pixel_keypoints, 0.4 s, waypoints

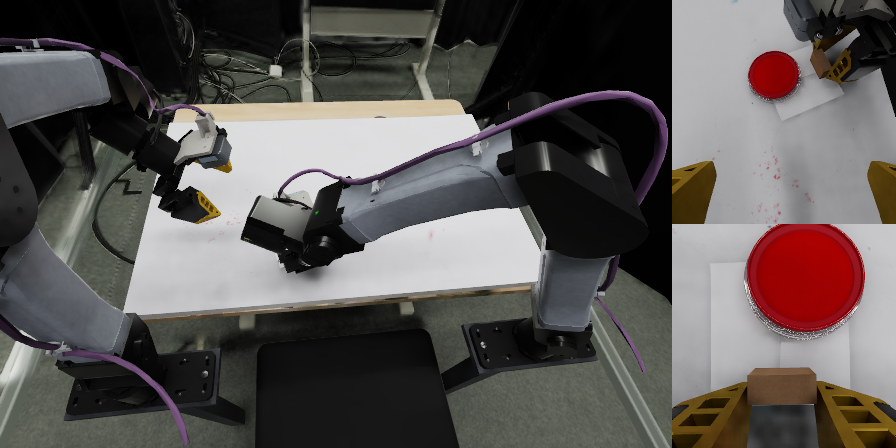R -63 48 633, -20 10 97, 93 -30 22, 34. L -199 -60 574, 63 44 64, -1 83 -56, 92. Camera 583, 5 -56 -83

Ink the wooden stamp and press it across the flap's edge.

R473538505456546506476536502 L316386500378489497391410502
